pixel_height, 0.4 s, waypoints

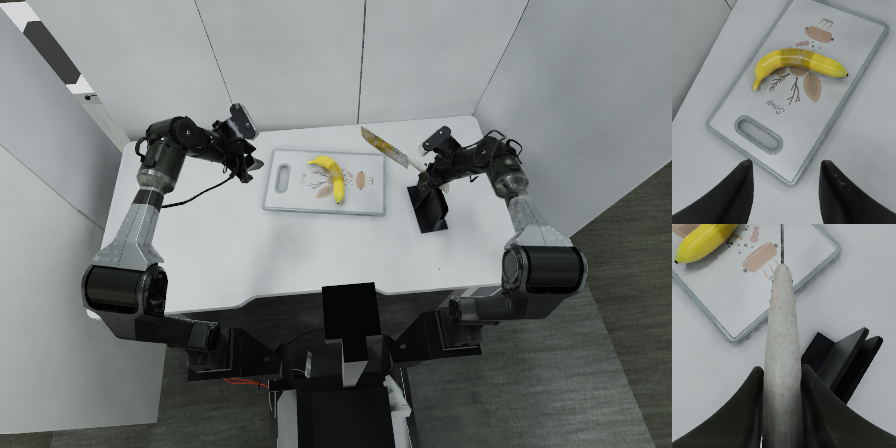R 211 744 516, -37 84 39, 71 -1 70, 17. L -193 647 498, 40 82 42, 48 20 -85, 36. Camera 942, -2 89 45, 100 2 0

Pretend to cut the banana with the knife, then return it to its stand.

R445188203497542499483 L252157299500495499501
